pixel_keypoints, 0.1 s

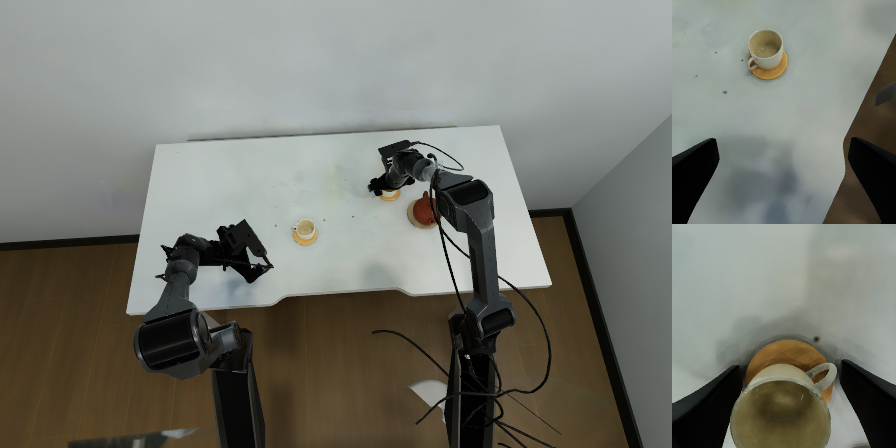R 168 -118 1247, -9 22 97, 93 -33 16, 82. L -208 75 1015, 47 7 88, 57 74 -36, 100. Camera 1072, -1 -46 -89

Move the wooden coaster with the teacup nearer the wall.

R561428502540453502565440501 L387543500432570500409518500
